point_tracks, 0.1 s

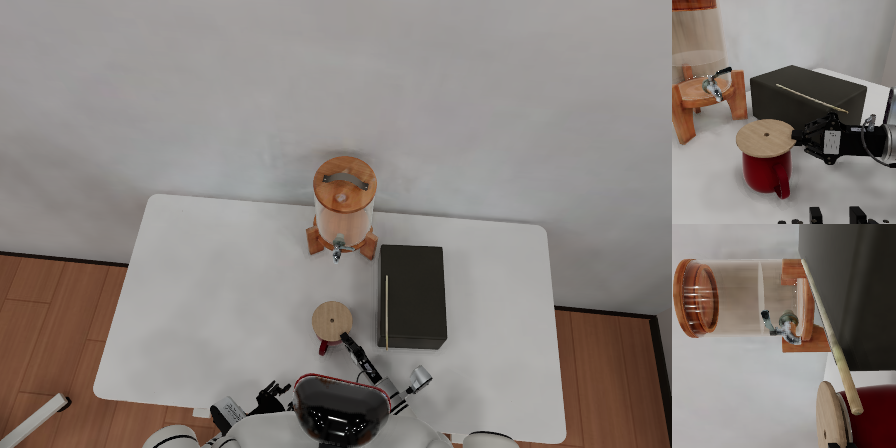R 22 283 1266, -58 -72 39, 2 46 89, 6. L -104 387 1152, 62 -31 72, 69 65 -32, 28. Camera 1361, 0 -44 -90
0: (374.4, 378.4, 1.220)
1: (345.0, 336.6, 1.254)
2: (345.1, 339.3, 1.278)
10: (250.3, 426.9, 1.065)
11: (296.7, 403.4, 1.144)
12: (282.8, 387.5, 1.159)

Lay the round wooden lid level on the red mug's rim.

0: (374.5, 378.3, 1.221)
1: (345.1, 336.8, 1.258)
2: (345.2, 338.9, 1.276)
10: (250.3, 426.9, 1.065)
11: (296.8, 403.4, 1.144)
12: (282.8, 387.4, 1.159)
